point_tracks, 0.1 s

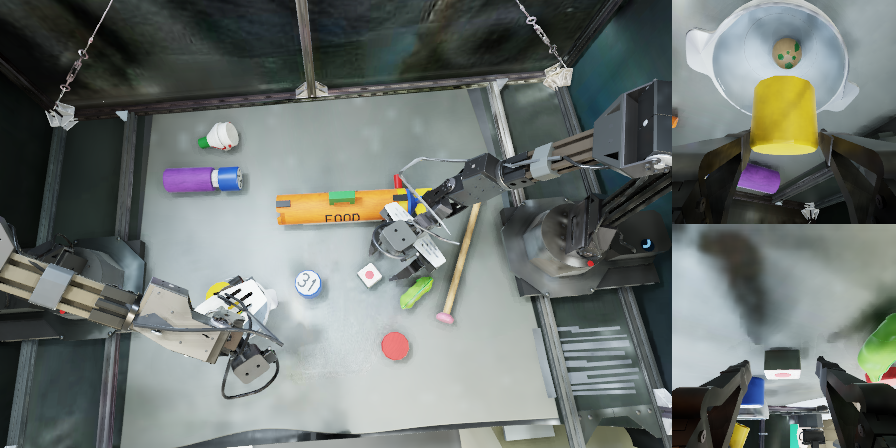R 96 84 823, -55 63 55, 59 75 -28, 57. L -206 130 725, -23 -4 97, -81 56 -17, 52. Camera 835, -1 -32 -95
0: (422.1, 228.1, 0.757)
1: (371.4, 250.6, 0.834)
2: (395.1, 280.2, 0.812)
10: (216.9, 313.5, 0.608)
11: (203.5, 308.7, 0.718)
12: (237.9, 284.8, 0.731)

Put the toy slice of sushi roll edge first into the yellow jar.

0: (416.1, 231.5, 0.759)
1: (365.8, 253.9, 0.835)
2: (389.1, 282.9, 0.814)
10: (216.9, 313.6, 0.608)
11: (207.4, 306.1, 0.720)
12: (234.1, 287.5, 0.729)
